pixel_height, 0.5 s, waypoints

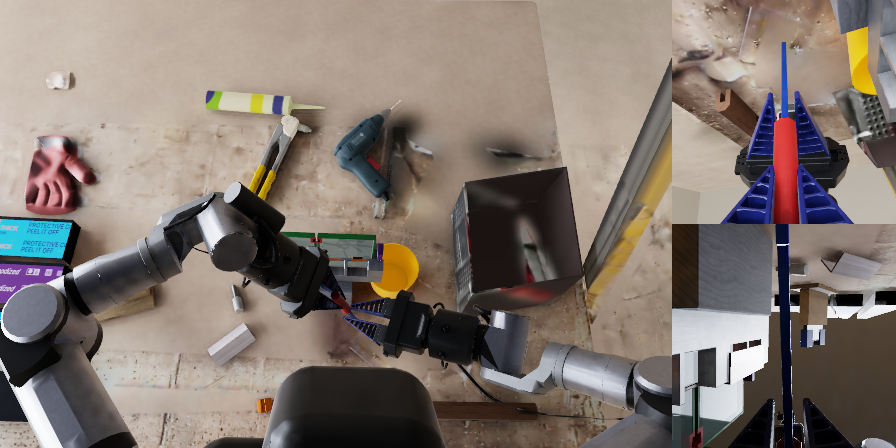R 13 1022 280, -89 33 30, -30 6 -95, 20. L -9 954 284, 56 82 -14, 33 -6 94, 16. Camera 1173, -1 91 41, 100 1 0

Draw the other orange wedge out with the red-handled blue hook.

R350313151500500500480 L339301218500500500520
